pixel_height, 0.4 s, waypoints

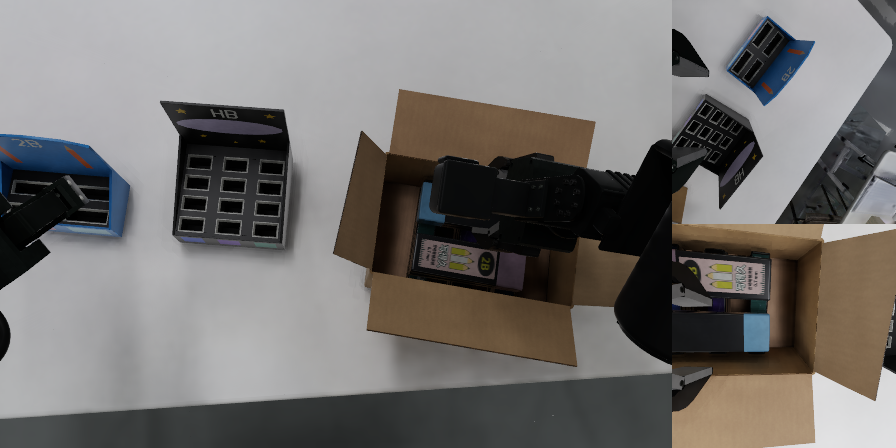R 169 678 186, -24 93 26, 15 -23 96, 53. L -244 538 140, 9 83 55, 83 -37 42, 60. Camera 803, 0 97 24, 100 0 0

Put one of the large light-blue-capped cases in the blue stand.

R501211101503498499501 L043213265500500500499
